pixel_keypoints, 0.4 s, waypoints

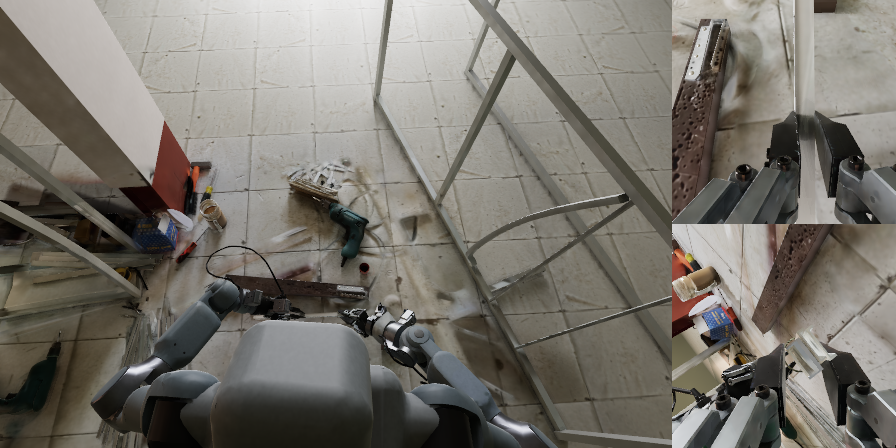R 18 297 1227, -70 -10 71, 30 86 41, 22. L -114 314 1281, 77 33 54, -6 89 -44, 12. Camera 1428, 0 -44 -90

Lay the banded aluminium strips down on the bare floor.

R533650500503622496508647505 L437625500467641502468632498
